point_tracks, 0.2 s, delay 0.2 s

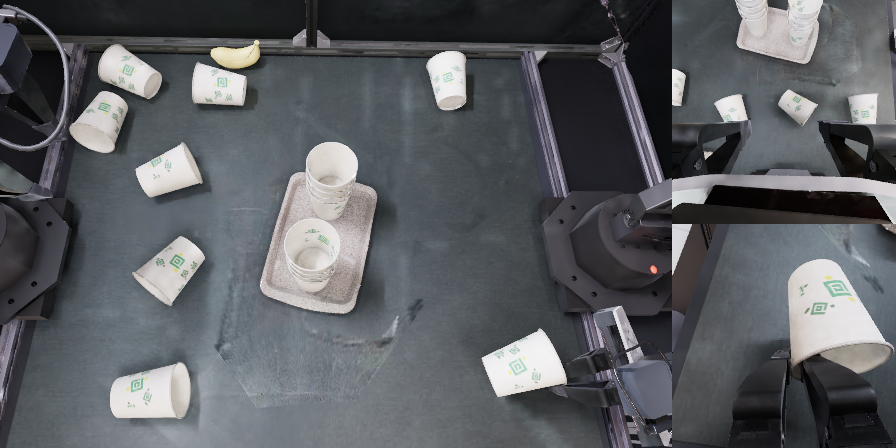R 276 203 603, -74 34 58, -26 -94 22, 3. L -297 -64 485, 44 35 83, 4 91 -40, 63. Camera 711, 5 -40 -92
0: (658.4, 367.6, 0.533)
1: (555.1, 392.1, 0.600)
2: (548.6, 373.8, 0.605)
10: (-90.7, 94.7, 0.386)
11: (39.4, 197.6, 0.468)
12: (56.0, 127.9, 0.502)

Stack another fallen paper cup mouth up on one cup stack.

0: (628.8, 373.8, 0.466)
1: (523.3, 385.7, 0.555)
2: (516.9, 369.6, 0.556)
10: (-90.6, 94.9, 0.386)
11: (39.5, 197.7, 0.468)
12: (56.1, 128.0, 0.502)
